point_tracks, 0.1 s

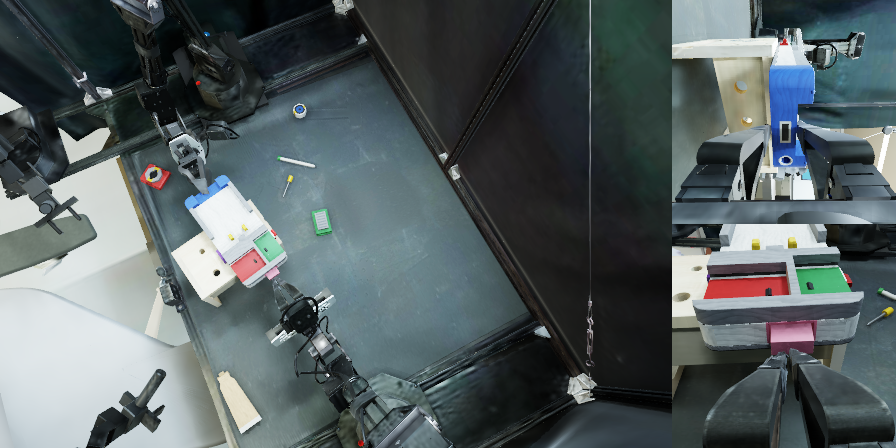R -123 121 906, -59 -71 39, 80 -57 18, 0. L -287 -68 960, 54 81 -24, 0 -29 -96, 23. Camera 1037, 0 -30 -95
0: (309.8, 327.7, 0.859)
1: (273.3, 284.8, 0.904)
2: (281.2, 279.1, 0.907)
10: (182.2, 151.7, 0.989)
11: (203.8, 189.7, 0.940)
12: (209.2, 196.5, 0.981)

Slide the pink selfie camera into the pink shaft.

0: (308.1, 322.5, 0.862)
1: (272.5, 279.6, 0.908)
2: (280.4, 274.1, 0.912)
10: (185.0, 152.1, 0.989)
11: (209.7, 191.3, 0.952)
12: (212.1, 194.5, 0.971)
